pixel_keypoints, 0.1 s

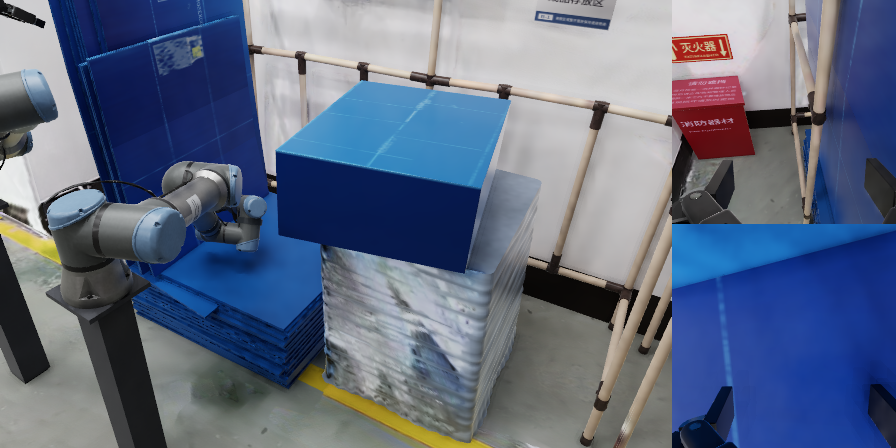R -430 -80 2141, -52 -7 85, -83 29 -48, 88. L -874 -585 1615, 45 8 89, 83 34 -45, 87. Camera 1463, 1 -84 -54

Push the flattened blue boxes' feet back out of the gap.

R399470500399464499375474502
